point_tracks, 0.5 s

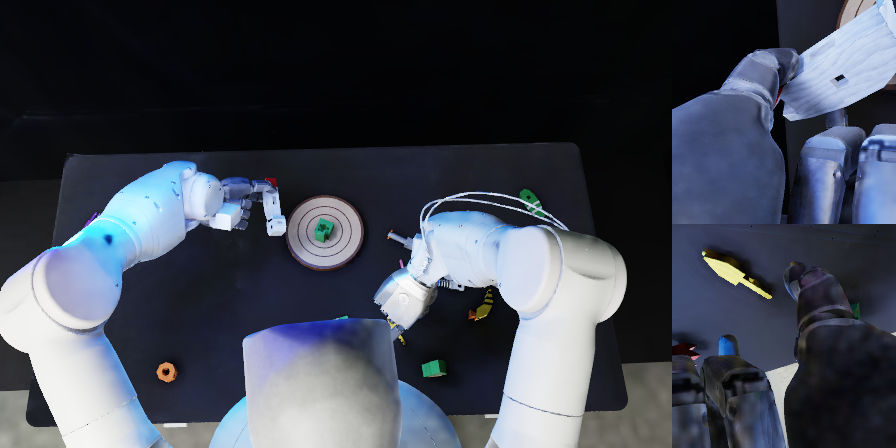R 132 189 1178, 1 36 93, 86 -48 18, 58, tips -53 -61 203, -52 -130 203, -26 -75 100, -5 -78 94, 13 -85 83. L -133 -56 1185, 90 0 44, -41 36 84, 35, tips -44 75 197, -45 119 198, -25 77 99, -4 79 94, 15 84 84. Camera 1231, -1 -36 -93
0: (409.7, 305.9, 1.066)
1: (386.4, 330.2, 1.170)
2: (419.4, 310.0, 1.185)
3: (-0.053, -0.061, 0.203)
4: (-0.052, -0.130, 0.203)
5: (-0.026, -0.075, 0.100)
6: (-0.005, -0.078, 0.094)
7: (0.013, -0.085, 0.083)
10: (208.7, 194.3, 1.132)
11: (264.6, 201.0, 1.208)
12: (273.2, 189.9, 1.162)
13: (-0.044, 0.075, 0.197)
14: (-0.045, 0.119, 0.198)
15: (-0.025, 0.077, 0.099)
16: (-0.004, 0.079, 0.094)
17: (0.015, 0.084, 0.084)

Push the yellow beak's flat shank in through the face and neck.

0: (409.0, 306.9, 1.073)
1: (385.4, 331.3, 1.177)
2: (419.0, 310.7, 1.192)
3: (-0.053, -0.062, 0.203)
4: (-0.051, -0.130, 0.203)
10: (208.7, 194.4, 1.132)
11: (267.3, 197.6, 1.193)
12: (270.4, 193.6, 1.176)
